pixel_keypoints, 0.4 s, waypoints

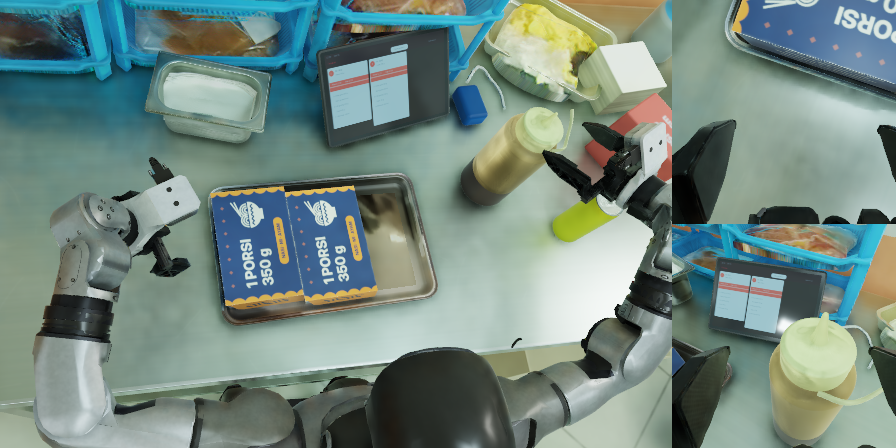R 321 -113 791, -61 -62 49, 79 -50 35, 81. L -218 17 767, 27 12 95, 47 85 -24, 81. Camera 849, 22 -36 -91

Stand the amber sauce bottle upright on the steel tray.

R813454510713399509762354514 L280504500351566501323473499
